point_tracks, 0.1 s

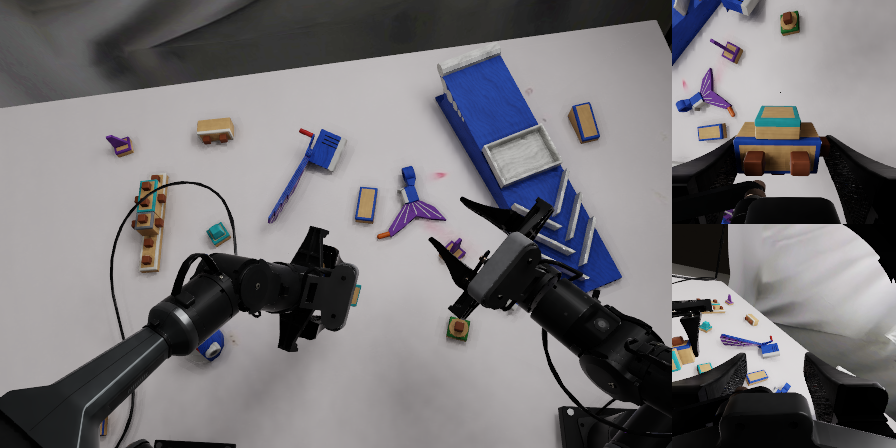R 145 2 649, -63 -56 54, 60 -79 -12, 55. L -6 98 754, 50 18 85, -26 96 -5, 74. Camera 843, -10 -41 -91
0: (536.8, 287.1, 0.584)
1: (435.9, 249.6, 0.653)
2: (474.3, 201.4, 0.644)
10: (281.8, 285.8, 0.653)
11: (322.9, 325.0, 0.752)
12: (340.1, 260.5, 0.757)

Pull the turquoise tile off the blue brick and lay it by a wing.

0: (516.9, 300.9, 0.601)
1: (417.2, 274.6, 0.670)
2: (447.5, 224.5, 0.664)
10: (279.4, 284.2, 0.648)
11: (327.0, 307.8, 0.748)
12: (336.1, 270.8, 0.749)
